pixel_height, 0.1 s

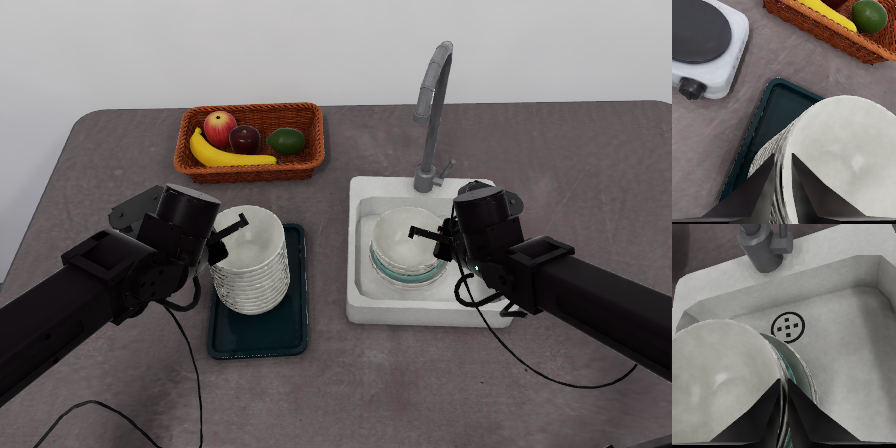R 174 655 497, -12 68 72, 95 30 -13, 4. L -196 601 445, -5 71 70, 88 -30 36, 10. Camera 781, 0 78 63, 100 1 0

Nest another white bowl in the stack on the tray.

R449237131500500500496 L199245184499500501522
